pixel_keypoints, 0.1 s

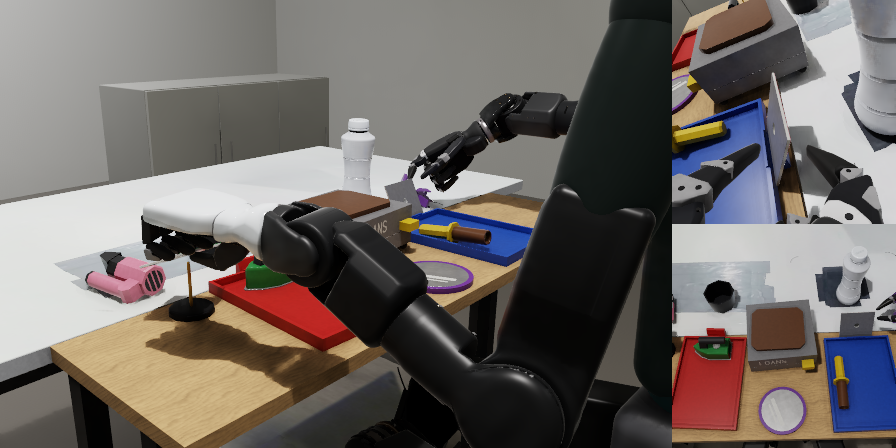R 154 -89 1216, -61 63 -48, -58 6 81, 31, tips 21 67 204, 17 119 202, 3 69 135, -20 76 137, -43 84 138. L -175 33 758, -41 47 79, -70 -71 5, 2, tips 7 98 182, 9 124 177, 20 97 133, 42 104 129, 65 111 125. Camera 349, 0 -96 -29

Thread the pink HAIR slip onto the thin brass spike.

R612378500588429502572434498t500500500i500500500 L380483505351547504361562504t500500500i500500500
